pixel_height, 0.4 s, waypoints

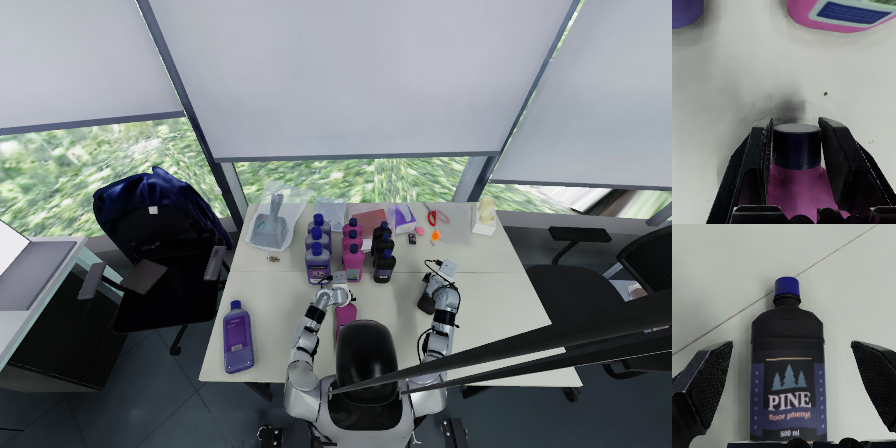R 387 933 507, 41 72 57, 81 0 -59, 82. L 31 986 469, 17 89 42, 98 -20 1, 31. Camera 1010, 0 76 64, 100 1 0

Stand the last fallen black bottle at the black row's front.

R441281077500500500501 L346286125556500499469
